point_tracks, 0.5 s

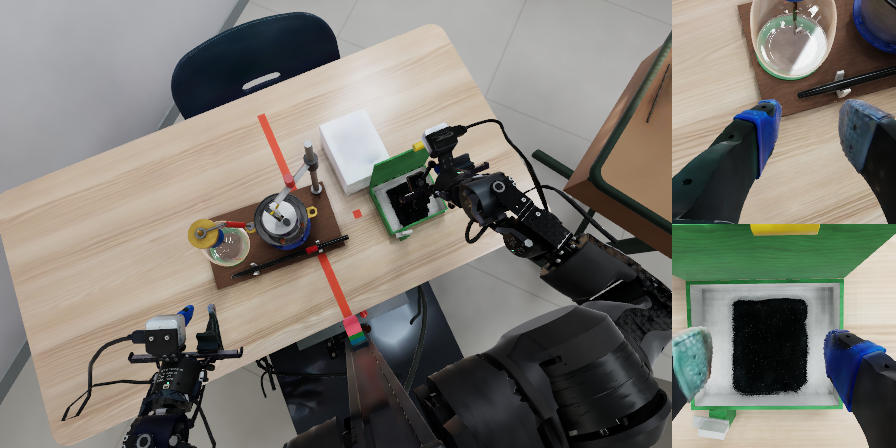R 171 -96 652, -21 -31 93, 92 -38 9, 52. L -227 146 562, -4 -64 77, 100 -5 1, 31. Camera 770, 0 -20 -98
0: (458.4, 187.4, 0.540)
1: (407.5, 181.6, 0.649)
2: (440.9, 168.0, 0.655)
10: (177.0, 383.1, 0.470)
11: (215.7, 310.3, 0.562)
12: (185.1, 311.8, 0.562)

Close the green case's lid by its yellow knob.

0: (470.0, 160.7, 0.494)
1: (414.4, 156.0, 0.601)
2: (447.0, 142.8, 0.606)
10: (176.9, 383.2, 0.470)
11: (215.8, 310.3, 0.562)
12: (184.6, 311.8, 0.562)
